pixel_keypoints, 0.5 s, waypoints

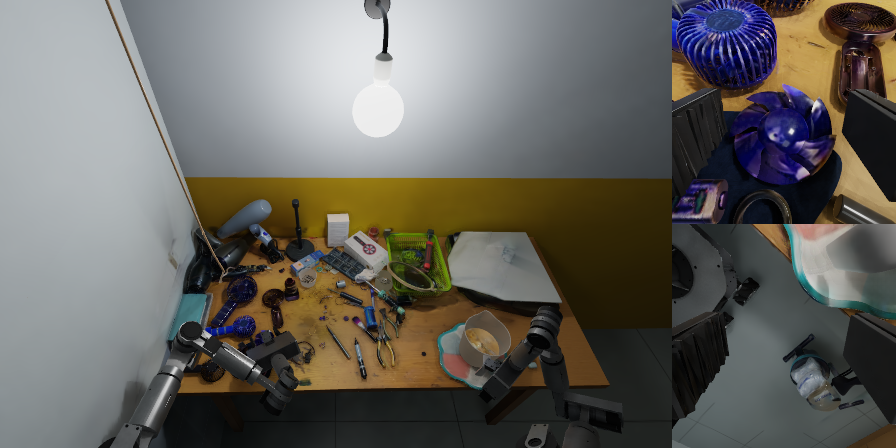R 446 463 988, -3 70 71, 76 -45 47, 72. L -238 378 1158, -40 -7 91, 87 -34 36, 72. Camera 1133, 2 -70 -71

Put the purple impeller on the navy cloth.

R672717500648757502664728498 L436679465
